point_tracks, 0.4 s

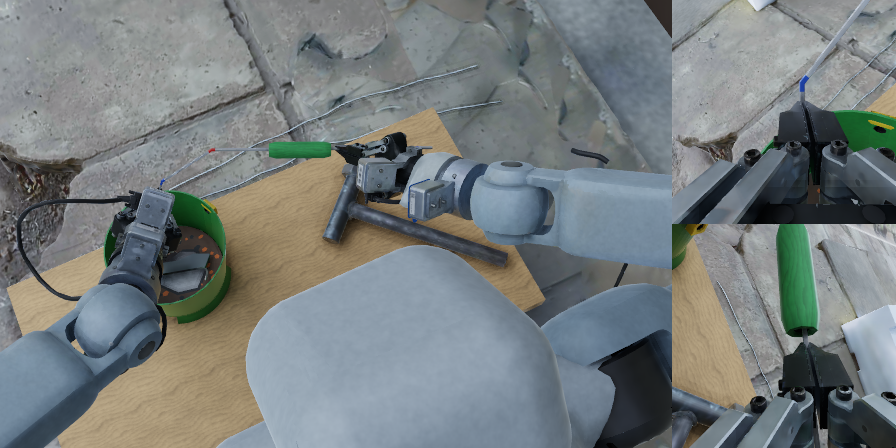R 6 -110 1219, -70 -29 65, 4 -93 -37, 3. L -259 -46 1220, -2 -56 83, 94 28 21, 2. Camera 1481, 0 -37 -93
0: (402.2, 169.1, 1.141)
1: (339.9, 156.2, 1.223)
2: (340.6, 141.2, 1.215)
10: (144.6, 239.8, 1.121)
11: (166.1, 194.8, 1.222)
12: (151.3, 190.5, 1.218)

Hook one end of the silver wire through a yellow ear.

0: (399.6, 182.6, 1.144)
1: (338.3, 163.1, 1.224)
2: (340.2, 150.0, 1.217)
10: (159.2, 238.0, 1.126)
11: (175.0, 190.3, 1.225)
12: (161.2, 190.2, 1.224)
